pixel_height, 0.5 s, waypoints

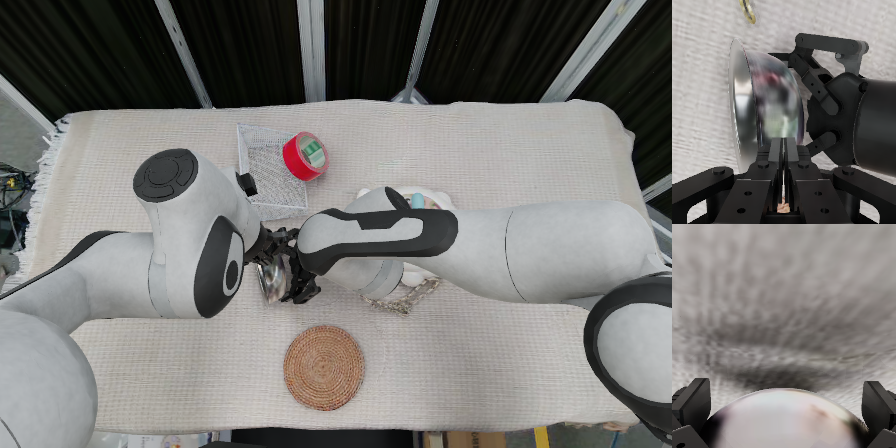R -127 831 219, -69 69 -20, 28 0 -96, 85. L -131 686 216, 14 99 4, 95 -14 29, 1. Camera 850, -1 93 38, 100 1 0

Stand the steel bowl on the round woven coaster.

R283277018500500499499 L264248158486479473499
